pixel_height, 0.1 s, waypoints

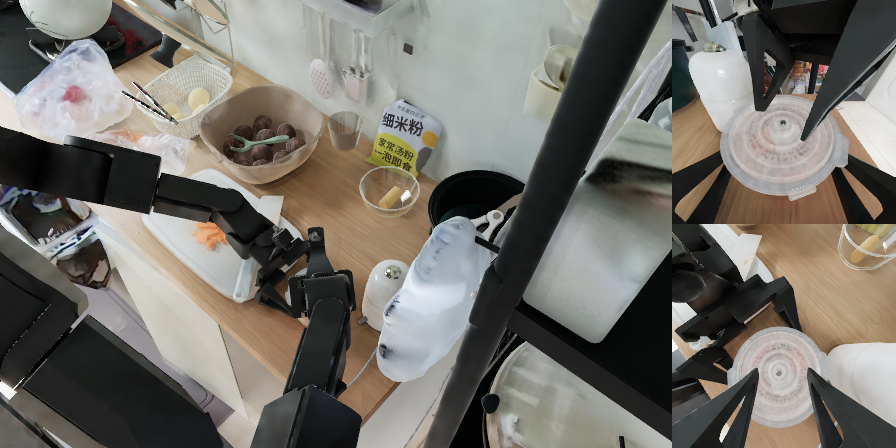R -28 858 542, -7 82 57, 99 -1 14, 55. L -44 895 560, 71 26 -65, -68 0 -74, 99. Camera 940, 0 78 63, 100 0 0

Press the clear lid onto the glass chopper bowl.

R320291089498500501501 L306291044500501501501
